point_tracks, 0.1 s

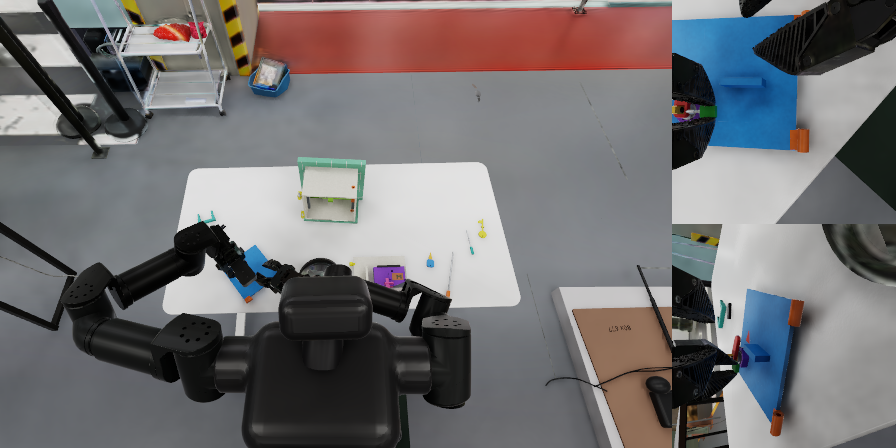R -242 147 1257, -66 -14 74, -56 74 -36, 26. L -326 159 1297, -2 44 90, -75 58 -30, 11. Camera 1256, -1 -49 -87
0: (282.0, 278.5, 1.168)
1: (265.8, 264.0, 1.265)
2: (256.9, 275.2, 1.248)
10: (230.4, 258.7, 1.189)
11: (234.6, 274.5, 1.292)
12: (242.3, 268.8, 1.301)

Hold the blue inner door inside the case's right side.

0: (277.7, 286.0, 1.161)
1: (263.5, 268.5, 1.259)
2: (253.3, 278.8, 1.243)
10: (230.5, 258.7, 1.189)
11: (236.0, 273.5, 1.294)
12: (241.0, 269.8, 1.300)
